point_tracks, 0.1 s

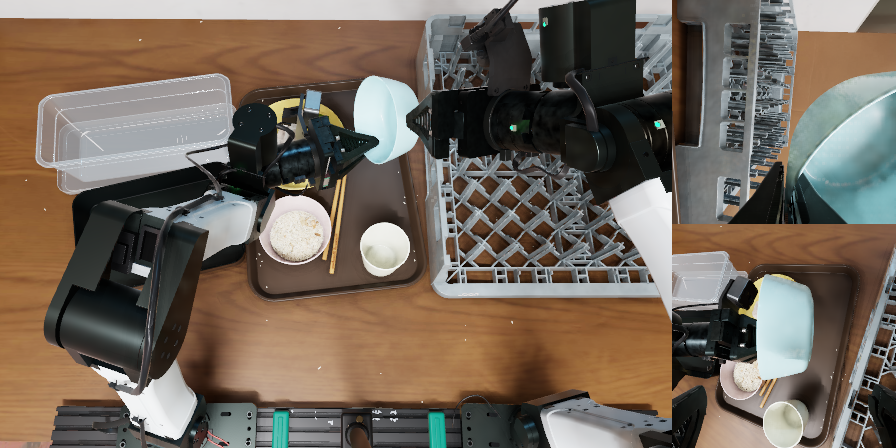R 129 -125 554, -48 -23 84, 87 -21 44, 91. L 50 -119 702, 93 -26 25, 13 -40 -90, 4. Camera 786, 0 -32 -95
0: (531.4, 122.1, 0.453)
1: (407.9, 122.4, 0.530)
2: (481.2, 112.1, 0.579)
10: (292.3, 162.0, 0.672)
11: (371.3, 138.8, 0.691)
12: (368.1, 148.0, 0.713)

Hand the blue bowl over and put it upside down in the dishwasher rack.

0: (501.0, 126.0, 0.487)
1: (389.7, 125.7, 0.565)
2: (460.7, 117.4, 0.614)
10: (291.2, 160.6, 0.667)
11: (370.9, 138.0, 0.686)
12: (368.3, 145.4, 0.704)
